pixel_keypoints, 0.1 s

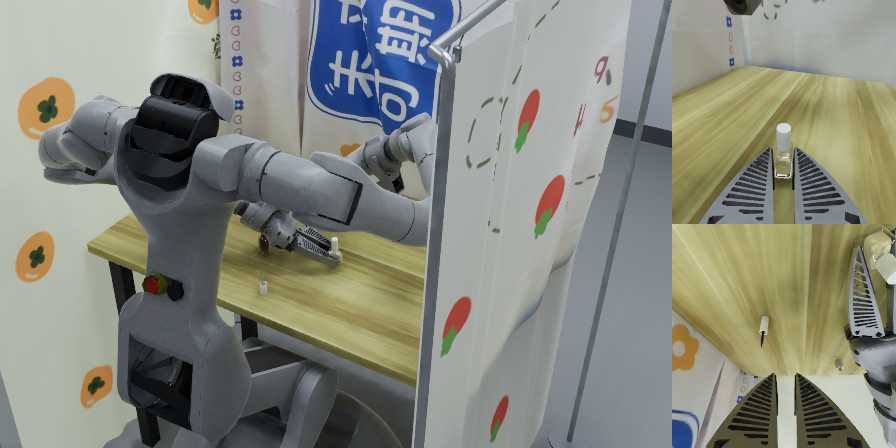R -19 -108 2112, -61 23 76, -62 47 -63, 23. L -4 77 2069, 85 49 17, -17 56 -81, 26. Camera 1278, 0 -82 -57

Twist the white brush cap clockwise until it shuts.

R520393500497426497489436498 L455515500498556505499549495
